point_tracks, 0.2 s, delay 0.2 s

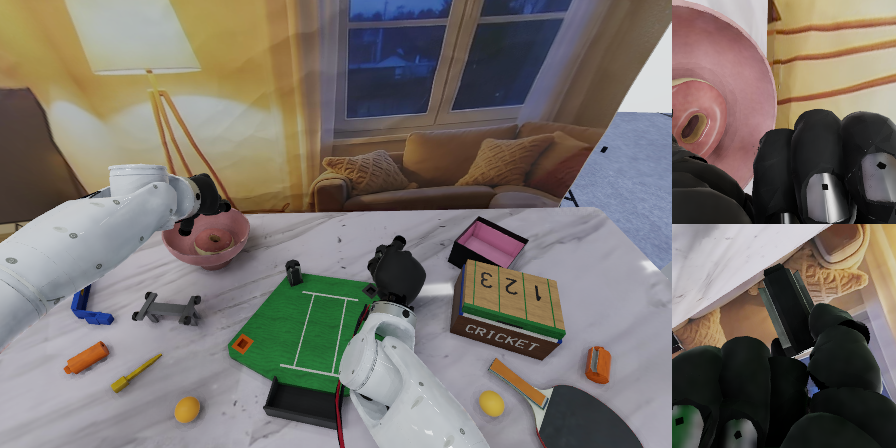R 103 68 638, -31 -22 93, -87 46 -18, 29, tips -57 -110 191, -45 -149 201, -50 -116 104, -25 -109 113, -14 -106 107. L -327 -38 708, -55 33 77, 49 -61 62, 86, tips -54 87 212, -40 192 217, -23 116 122, -2 110 119, 11 106 111. Camera 619, -2 -72 -69
0: (417.1, 278.7, 0.527)
1: (395.0, 250.9, 0.643)
2: (375.3, 262.0, 0.634)
3: (-0.057, -0.110, 0.191)
4: (-0.045, -0.149, 0.201)
5: (-0.050, -0.116, 0.104)
6: (-0.025, -0.109, 0.113)
7: (-0.014, -0.106, 0.107)
10: (206.1, 185.2, 0.616)
11: (211.5, 195.0, 0.740)
12: (175.8, 221.4, 0.675)
13: (-0.054, 0.087, 0.212)
14: (-0.040, 0.192, 0.217)
15: (-0.023, 0.116, 0.122)
16: (-0.002, 0.110, 0.119)
17: (0.011, 0.106, 0.111)

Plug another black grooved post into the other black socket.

0: (399.8, 283.3, 0.522)
1: (384.3, 262.4, 0.641)
2: (375.1, 264.5, 0.639)
10: (206.1, 185.2, 0.615)
11: (211.8, 194.7, 0.741)
12: (175.6, 221.7, 0.674)
13: (-0.053, 0.087, 0.212)
14: (-0.040, 0.192, 0.218)
